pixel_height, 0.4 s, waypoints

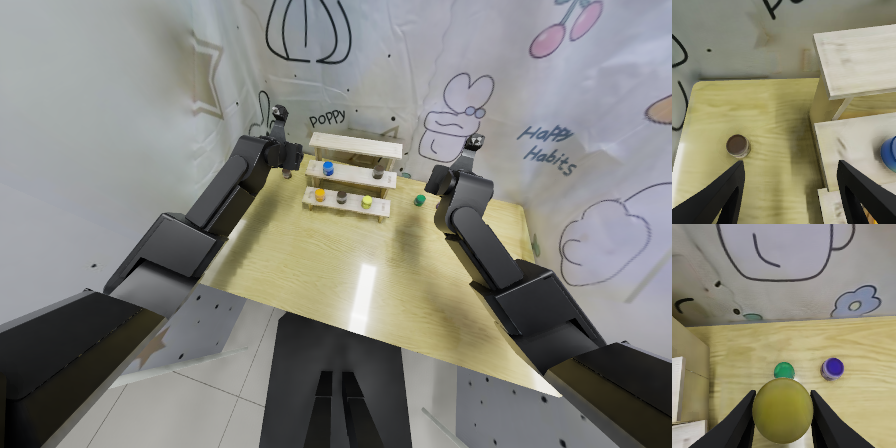R 294 385 347, 27 64 72, 93 2 -36, 34. L -126 393 451, 23 65 72, 95 1 -32, 59. Base. Camera 573, 1 88 48, 100 -1 0

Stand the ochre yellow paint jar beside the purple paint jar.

R453204099503513498494 L337160190502534499501 B500500500
